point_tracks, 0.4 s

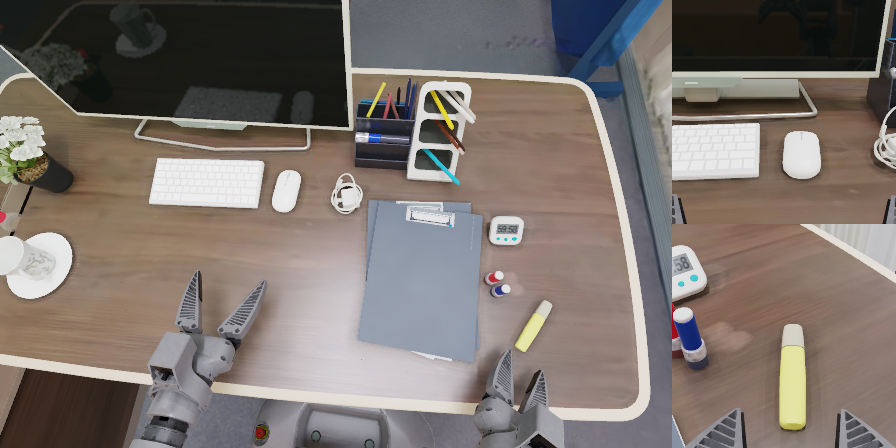R 347 266 642, 53 -40 75, 79 56 -25, 53. L -198 107 648, 15 -73 67, 99 10 -11, 119. Base. Camera 787, -8 -32 -94
0: (513.0, 420.0, 0.552)
1: (504.4, 353.8, 0.651)
2: (540.6, 379.9, 0.633)
10: (204.4, 342.1, 0.567)
11: (266.1, 285.6, 0.640)
12: (195.6, 276.7, 0.655)
base: (0.000, 0.000, 0.000)

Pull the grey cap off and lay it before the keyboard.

0: (514.8, 400.6, 0.573)
1: (506.3, 339.9, 0.672)
2: (539.2, 362.9, 0.655)
10: (204.5, 342.0, 0.567)
11: (266.2, 285.5, 0.640)
12: (195.7, 276.7, 0.656)
